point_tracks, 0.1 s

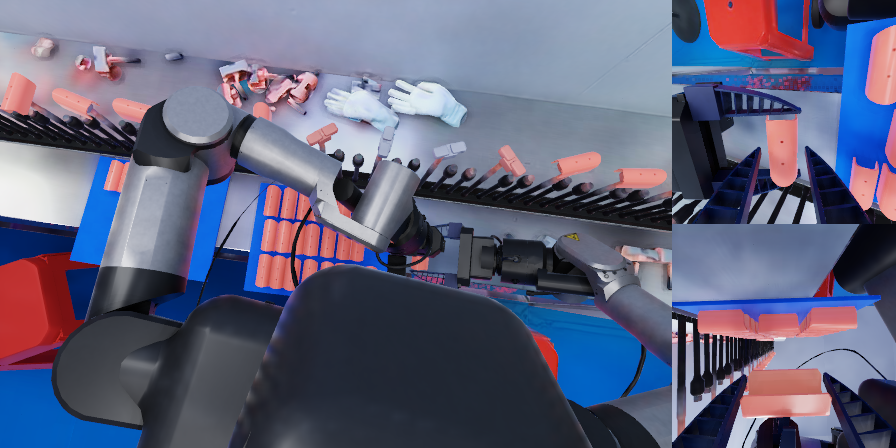R 175 62 765, -90 -5 42, -14 97 -19, 75. L 173 55 744, 39 28 88, -91 -5 42, 44. Camera 864, 0 -18 -98
0: (477.1, 257.8, 0.714)
1: (419.5, 231.3, 0.774)
2: (415.2, 275.0, 0.756)
10: (405.8, 235.7, 0.639)
11: (403.3, 249.0, 0.758)
12: (433.8, 251.5, 0.731)

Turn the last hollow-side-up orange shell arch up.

0: (477.1, 257.8, 0.714)
1: (419.4, 232.9, 0.773)
2: (415.4, 273.1, 0.757)
10: (405.9, 236.0, 0.643)
11: (403.4, 249.2, 0.762)
12: (433.6, 251.7, 0.735)
